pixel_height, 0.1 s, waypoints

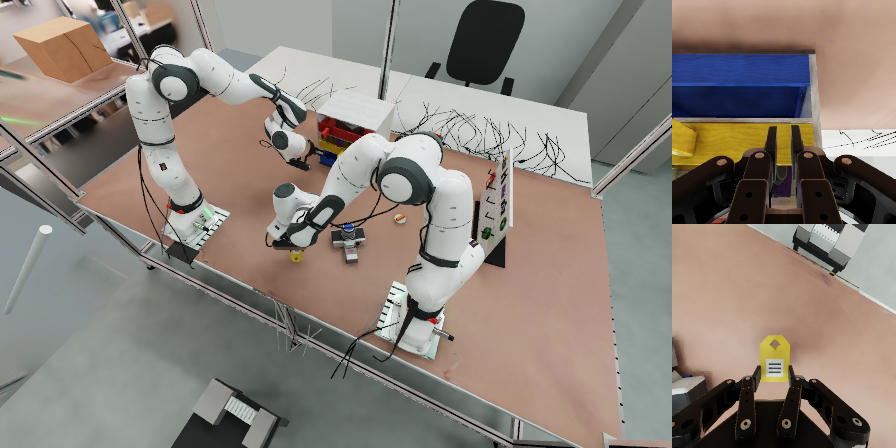R -161 1012 615, 0 100 0, -100 0 0, 47. L -87 914 1109, 35 68 65, -88 0 47, 13. Camera 1069, 0 81 59, 100 0 0

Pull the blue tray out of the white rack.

R296248057501564500460 L326158150496501503508
